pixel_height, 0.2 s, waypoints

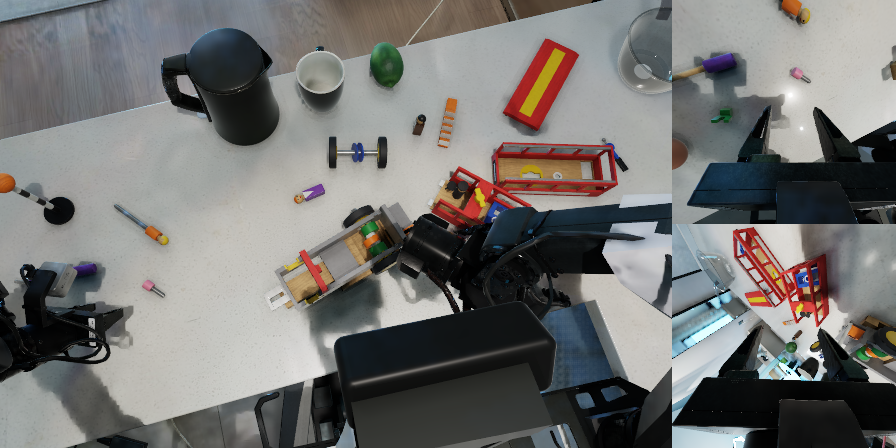R 232 620 167, 37 75 55, -68 62 -39, 70. L -370 734 58, 23 89 40, 97 -20 -13, 52. Camera 816, 0 96 27, 100 0 0

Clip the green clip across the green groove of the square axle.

R502231195497498498499 L071320082505499512495
